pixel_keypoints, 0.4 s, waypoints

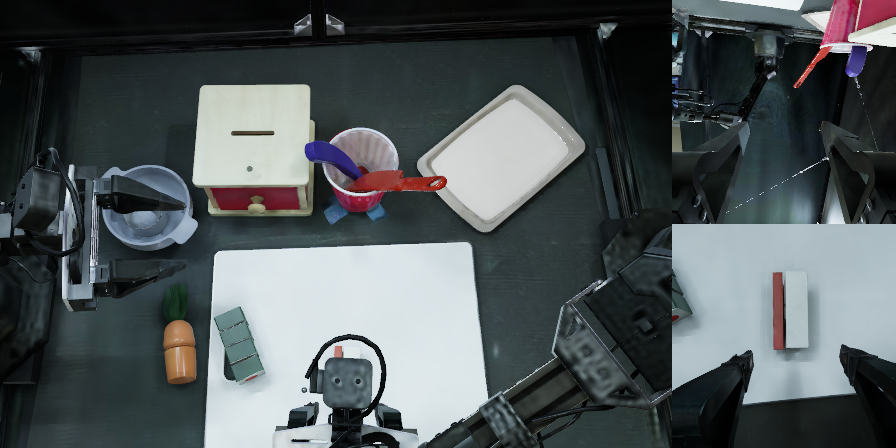R 13 217 759, 4 -25 97, 100 2 -4, 61. L -172 12 693, 98 -4 19, -12 -89 44, 61. Camera 866, 0 -35 -94

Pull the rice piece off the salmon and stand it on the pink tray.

R507853516475762513543766514
